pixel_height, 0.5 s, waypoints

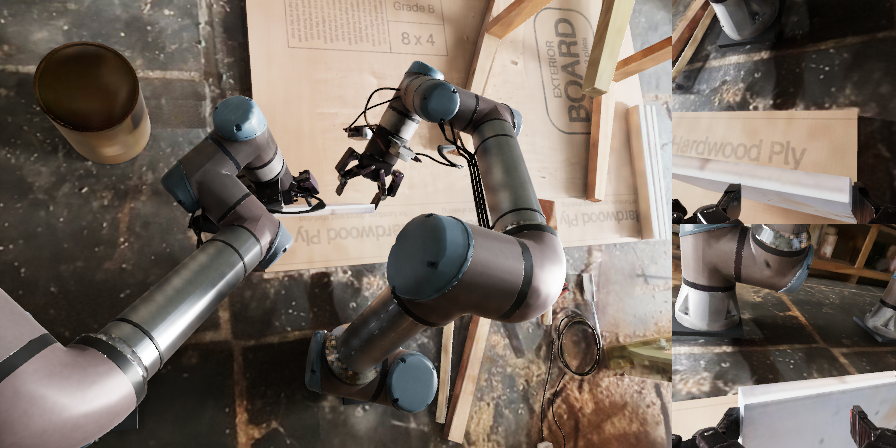R 326 983 206, -34 53 -78, -94 -23 25, 88. L 176 977 183, 43 86 -29, -90 37 -22, 88. Camera 1136, 27 95 15, 96 -28 0

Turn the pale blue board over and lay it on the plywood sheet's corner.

R350210150473483496500 L288226160474482495499
